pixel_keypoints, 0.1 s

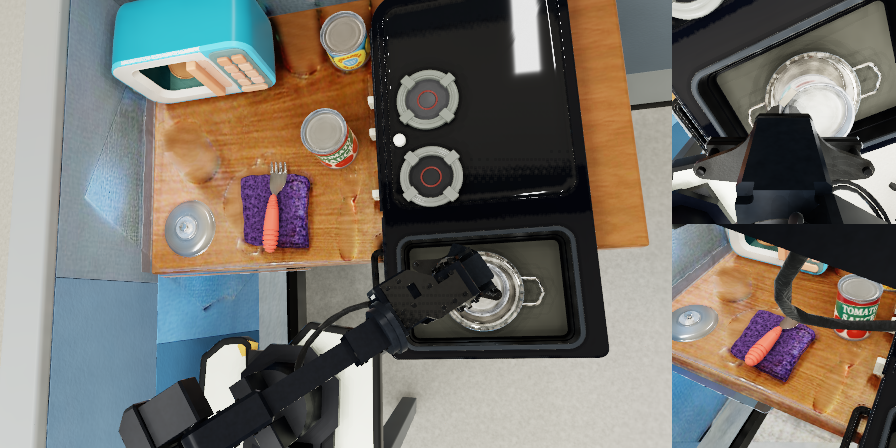R 149 70 614, 27 13 95, 90 33 -30, 7. Camera 724, -25 -15 -96

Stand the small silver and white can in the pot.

R623586558617587545632595550
